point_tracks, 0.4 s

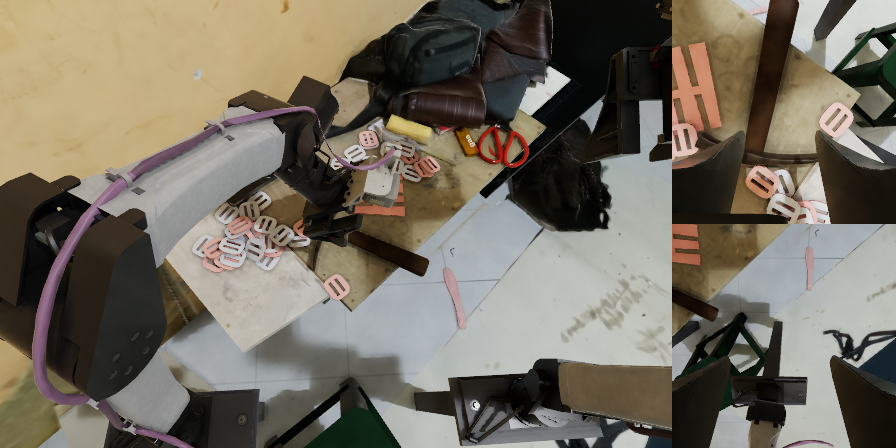R 342 -88 410, -7 -2 100, 100 -4 7, 87. L 19 1 577, 65 49 59, -21 85 -47, 62. Camera 619, 3 -45 -89
0: (753.1, 121.7, 0.290)
1: (581.7, 150.7, 0.407)
2: (666.6, 148.4, 0.414)
10: (296.1, 185.1, 0.507)
11: (342.3, 246.5, 0.558)
12: (352.1, 204.6, 0.597)

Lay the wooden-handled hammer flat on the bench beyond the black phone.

10: (319.9, 187.8, 0.553)
11: (359.6, 247.3, 0.597)
12: (376.4, 208.8, 0.626)
